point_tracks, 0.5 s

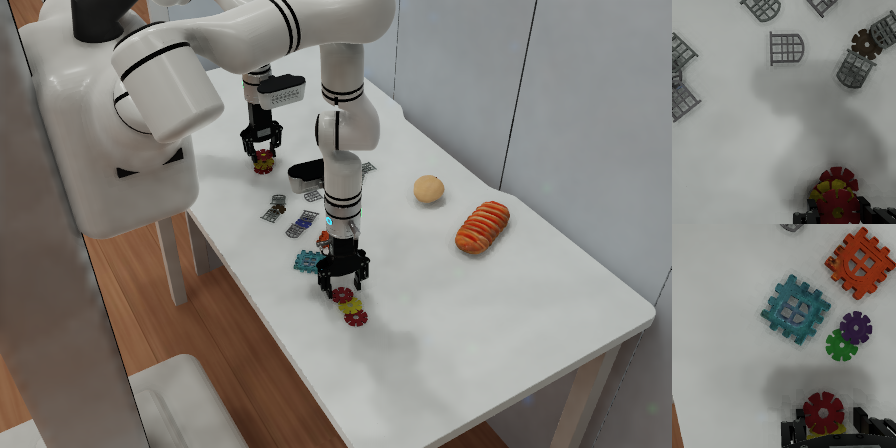R 13 109 1227, 1 75 66, 93 -24 26, 48. L -157 -153 1518, 0 75 66, -86 34 -39, 39. Camera 909, 0 -76 -65
0: (343.3, 235.5, 1.147)
1: (325.1, 291.4, 1.218)
2: (361.5, 281.1, 1.236)
10: (259.6, 105.6, 1.440)
11: (251.1, 157.6, 1.507)
12: (275.7, 149.5, 1.530)

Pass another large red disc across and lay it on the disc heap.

0: (342.6, 240.3, 1.154)
1: (324.2, 295.7, 1.224)
2: (360.6, 285.5, 1.242)
10: (260.0, 109.0, 1.445)
11: (253.9, 159.9, 1.515)
12: (273.8, 153.2, 1.533)
